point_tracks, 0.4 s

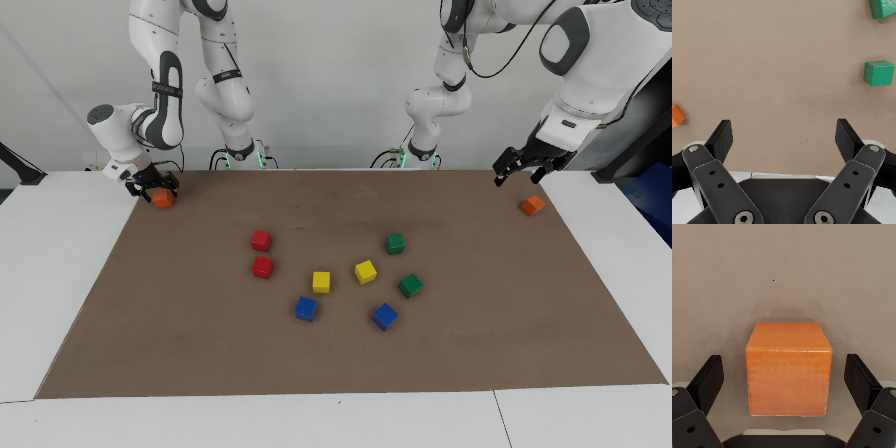R -632 -94 989, -2 59 81, -95 23 -19, 87. L 427 -99 645, 0 54 84, -100 7 -5, 88. Camera 792, 2 -58 -81
0: (145.4, 174.2, 0.892)
1: (179.1, 195.2, 0.999)
2: (147.5, 201.5, 0.978)
10: (547.9, 143.0, 0.543)
11: (492.7, 184.1, 0.642)
12: (536.2, 181.2, 0.647)

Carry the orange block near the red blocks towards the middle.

0: (144.4, 174.3, 0.889)
1: (178.2, 195.4, 0.997)
2: (146.6, 201.4, 0.977)
